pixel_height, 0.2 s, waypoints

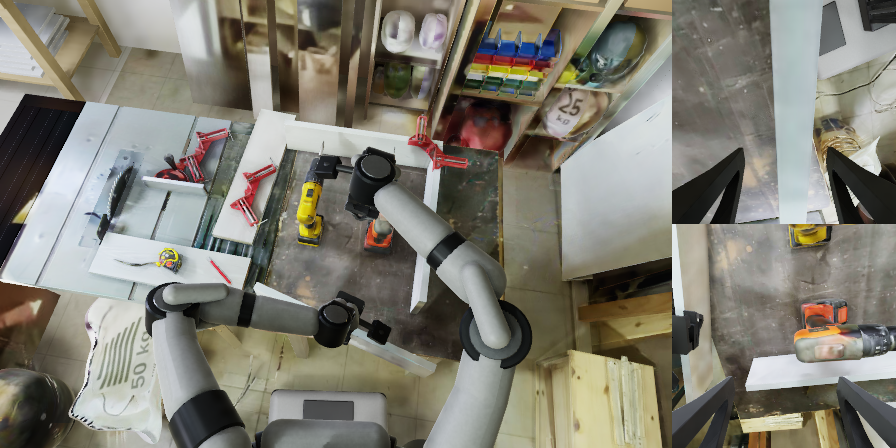R 72 807 437, -7 100 3, 30 0 95, 71. L 32 1059 237, 1 100 1, -42 1 -91, 56. Camera 1172, 1 90 43, 100 -2 0

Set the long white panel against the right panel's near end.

R364203365500500500501 L342326105499501500501
